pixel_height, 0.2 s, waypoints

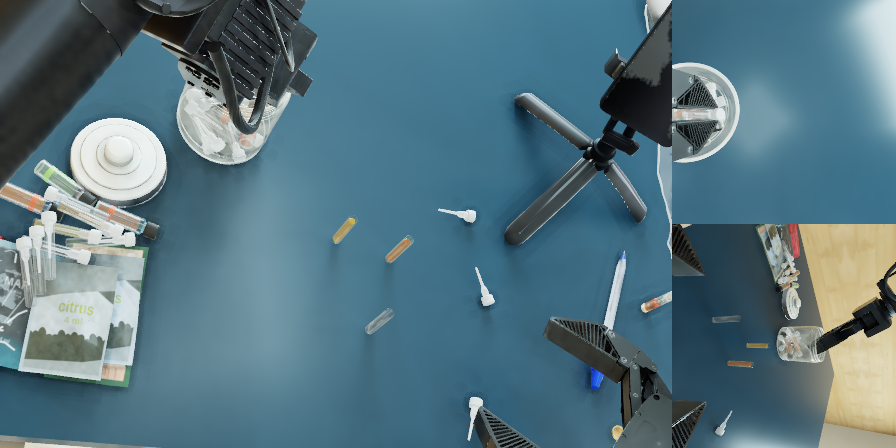R 358 628 210, -69 38 62, 67 0 74, 103. L 138 623 436, 20 88 43, 90 0 -44, 9. Camera 703, 30 86 42, 94 -33 0

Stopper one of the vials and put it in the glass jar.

R497358075500501500500 L248071082501500500506
